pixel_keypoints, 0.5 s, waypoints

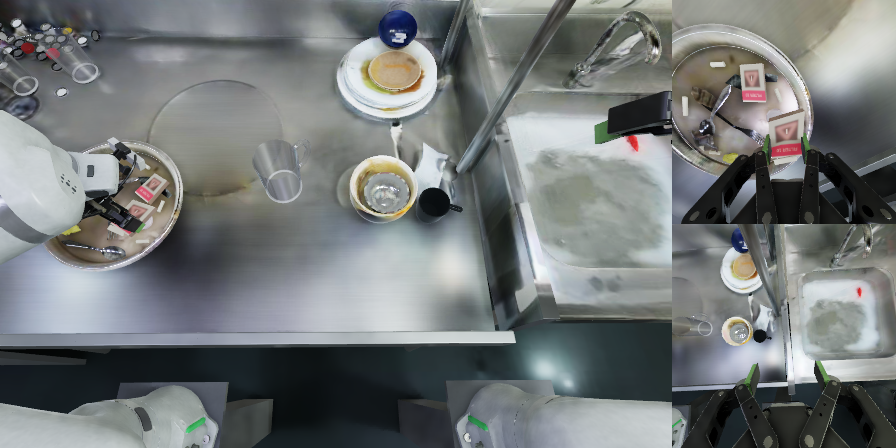R 362 -109 407, -1 -4 100, 100 2 1, 88. L -438 -9 715, 2 31 95, 83 52 -19, 48. Camera 699, 0 -43 -90

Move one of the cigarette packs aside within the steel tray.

L267469568306506561297495550
